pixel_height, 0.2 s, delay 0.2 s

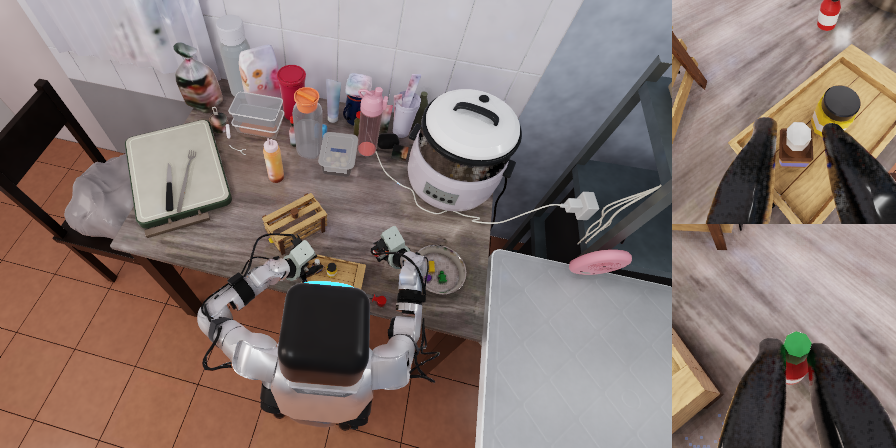R 155 1115 576, -46 59 67, 83 1 56, 14. L -37 1095 513, 68 58 46, 55 1 -83, 29. Camera 1191, 2 86 51, 100 -2 0

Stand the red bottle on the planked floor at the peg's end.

R381242102500500498486 L312262116498500501501
